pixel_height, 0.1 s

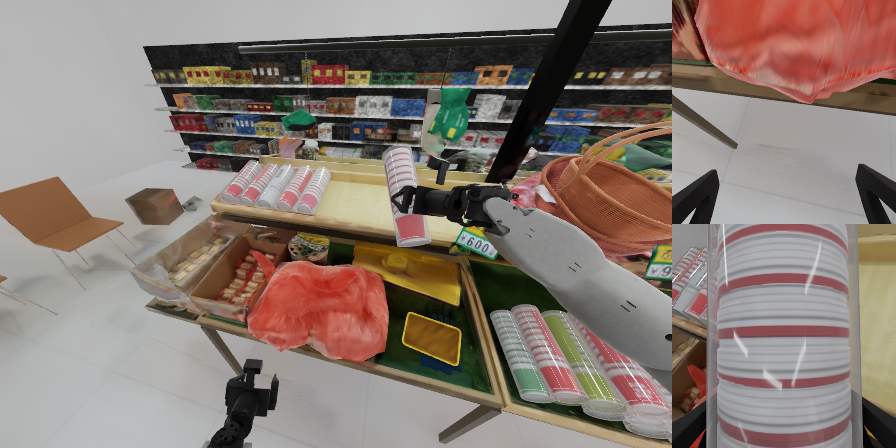R 193 273 495, -40 39 83, 91 30 30, 75. L -234 734 223, -6 62 78, 99 12 -2, 89. Base. Head 0 36. Camera 865, 0 58 81, 100 0 0

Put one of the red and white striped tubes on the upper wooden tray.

R406200592500500500490 L259378130500500500500 B508506500
